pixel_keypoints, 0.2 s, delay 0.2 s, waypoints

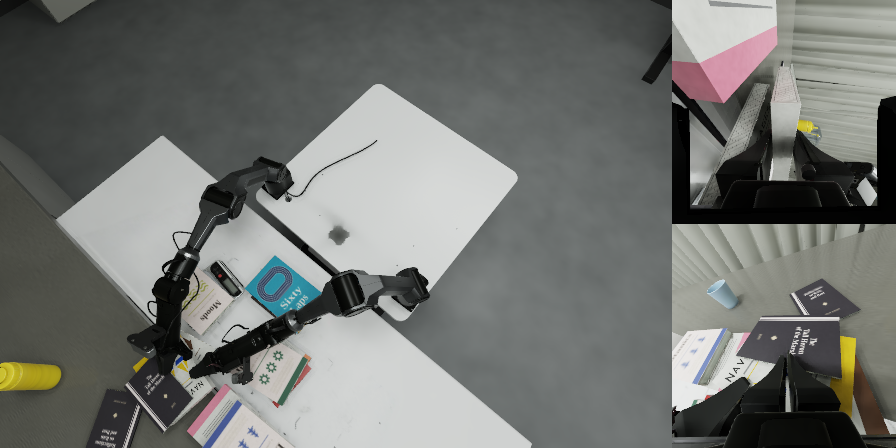R -434 369 940, -16 96 22, -86 -24 44, 0. L -359 384 958, -89 45 -2, -12 -28 -95, 22. Camera 1181, 0 -39 -92

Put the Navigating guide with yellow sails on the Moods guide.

R330665500327732495322727494 L404688498360720508364719486
